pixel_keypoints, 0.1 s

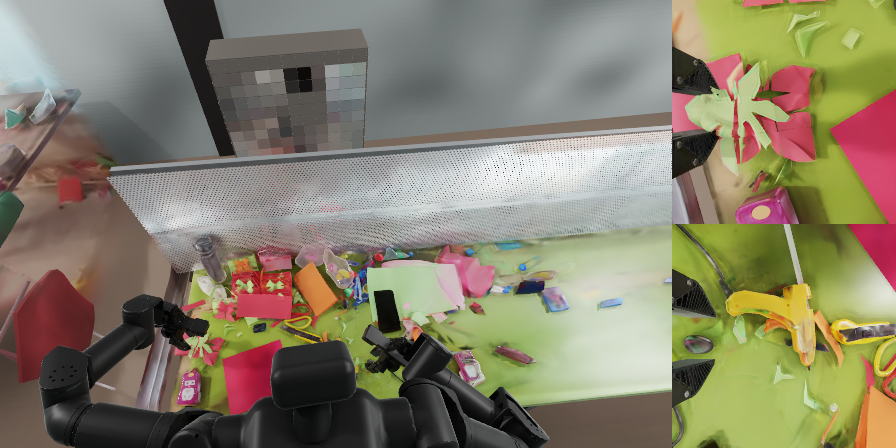R 122 452 1178, -38 41 83, 46 -69 56, 39. L -518 416 1238, 2 64 77, -22 75 -62, 33. Camera 1264, -3 -63 -77

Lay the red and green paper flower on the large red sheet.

R554694500533710502538690498 L342653499352682503358665497
